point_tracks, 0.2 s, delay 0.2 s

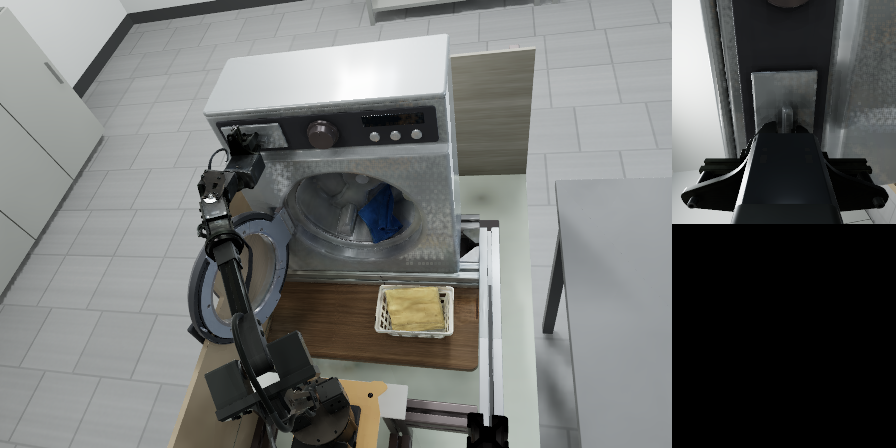R -133 -129 791, 21 -68 70, 20 73 65, 13. Camera 927, -24 -60 -77
0: (224.4, 190.7, 0.707)
1: (248.6, 133.6, 0.781)
2: (255.1, 151.0, 0.802)

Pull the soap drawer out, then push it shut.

0: (225.1, 191.7, 0.706)
1: (250.7, 137.9, 0.784)
2: (254.8, 148.5, 0.797)
